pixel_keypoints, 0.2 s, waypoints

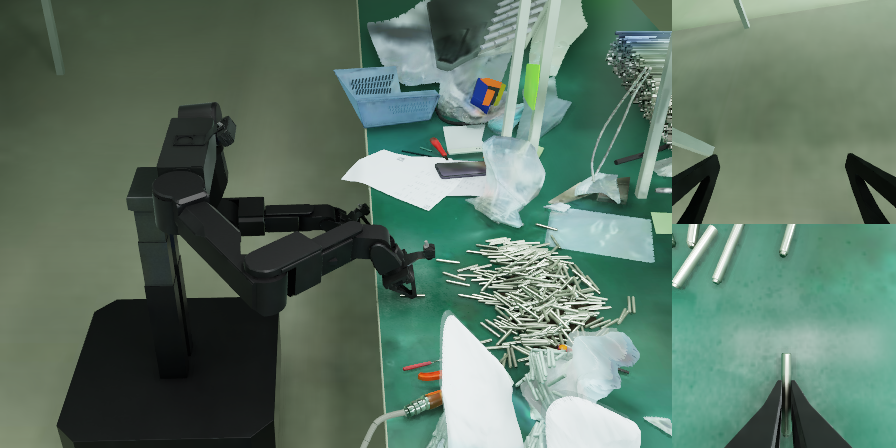R 179 163 1884, 50 72 48, 0 56 -83, 6. L 108 45 2542, 82 39 43, 5 69 -72, 99. Base. Camera 1212, 0 -83 -56

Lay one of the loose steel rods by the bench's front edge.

R551549500575598499575605502 L503499500535539501532504499 B499500499
